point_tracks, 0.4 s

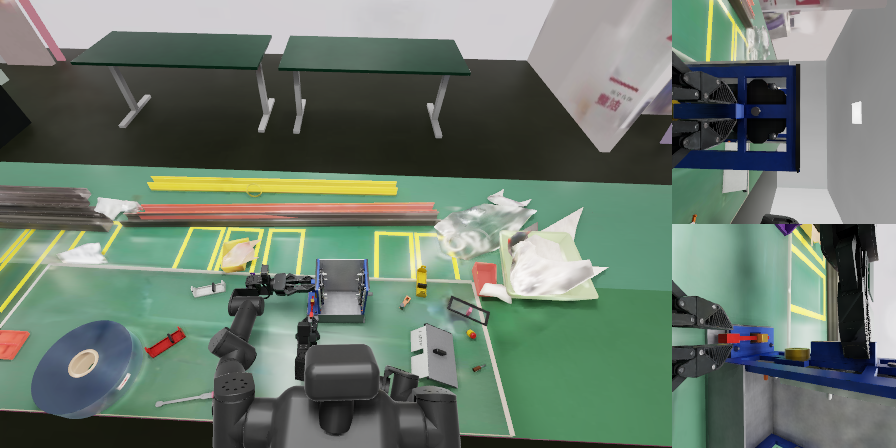R -102 403 1314, 2 -35 94, 100 2 -1, 18. L -93 242 1273, 100 -3 -3, 0 77 -64, 18. Camera 1324, 1 -64 -77
0: (308.7, 340.6, 1.202)
1: (306.9, 320.4, 1.314)
2: (316.1, 320.6, 1.314)
10: (283.7, 284.5, 1.276)
11: (312.9, 288.1, 1.261)
12: (313.3, 279.7, 1.285)

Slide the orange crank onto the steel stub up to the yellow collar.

0: (319.1, 345.1, 1.178)
1: (312.6, 324.4, 1.291)
2: (328.6, 326.4, 1.294)
10: (283.4, 286.4, 1.280)
11: (312.7, 288.5, 1.270)
12: (313.0, 283.5, 1.285)
